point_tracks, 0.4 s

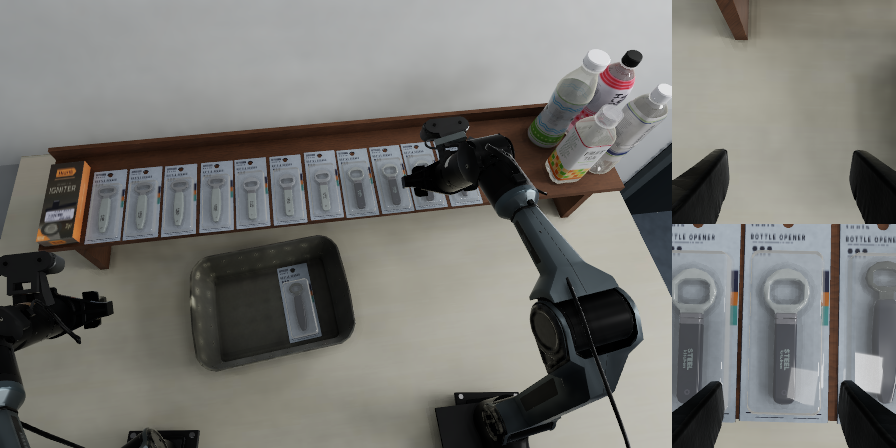R 192 -80 835, -10 7 99, 99 -12 11, 66. L -424 136 705, -7 2 100, 99 -11 7, 67. Camera 902, 2 -45 -89
0: (458.3, 171.0, 0.716)
1: (413.4, 185.4, 0.831)
2: (456.1, 180.5, 0.840)
10: (31.9, 321.6, 0.586)
11: (105.3, 303.3, 0.709)
12: (50.7, 309.9, 0.702)

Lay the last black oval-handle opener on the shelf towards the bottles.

0: (438.8, 187.9, 0.697)
1: (394.6, 199.3, 0.811)
2: (438.5, 193.9, 0.822)
10: (31.8, 321.5, 0.586)
11: (105.4, 303.3, 0.709)
12: (50.6, 309.9, 0.702)
